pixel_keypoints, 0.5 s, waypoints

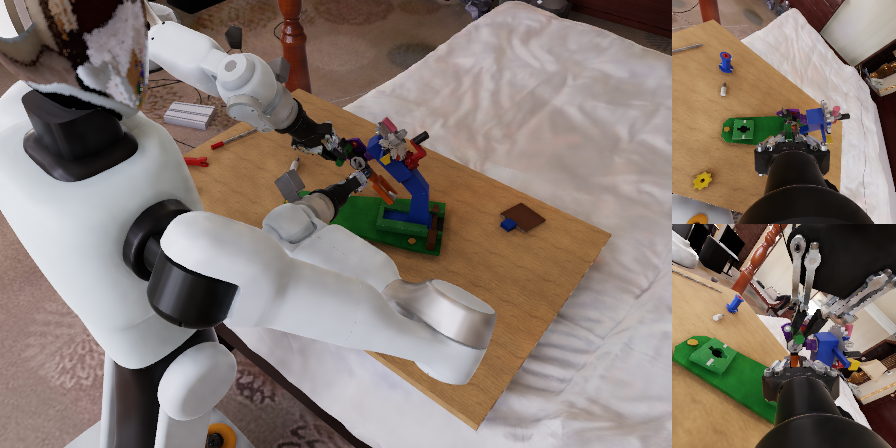R 66 -110 1197, 51 -42 75, 65 -38 -65, 20. L 9 -137 1147, 54 33 77, 84 -18 -51, 16. Camera 1003, 0 -72 -70

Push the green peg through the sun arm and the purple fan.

R503455500527428495534422505 L474356511510393514502397507
